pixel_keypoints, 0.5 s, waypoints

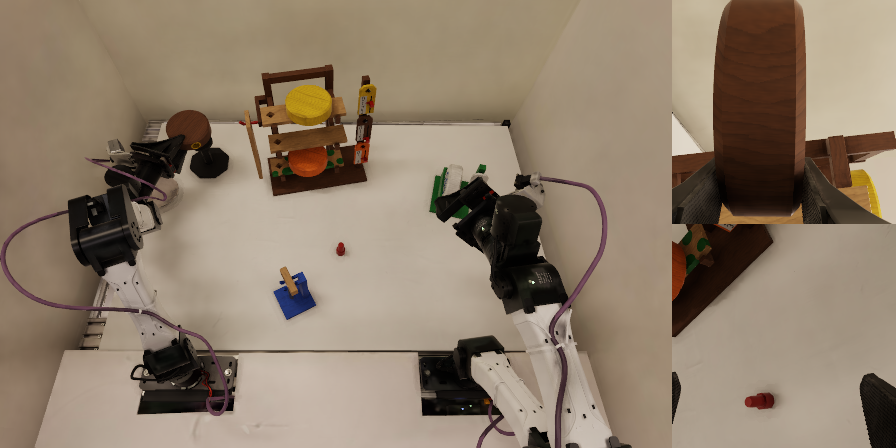R 241 -26 811, -6 -57 82, 77 50 40, 82. L -394 -206 1023, 27 -87 40, 6 -40 -91, 34. Camera 964, 1 -50 -86

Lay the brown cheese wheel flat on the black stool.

R640535500 L328439529348381550350388519
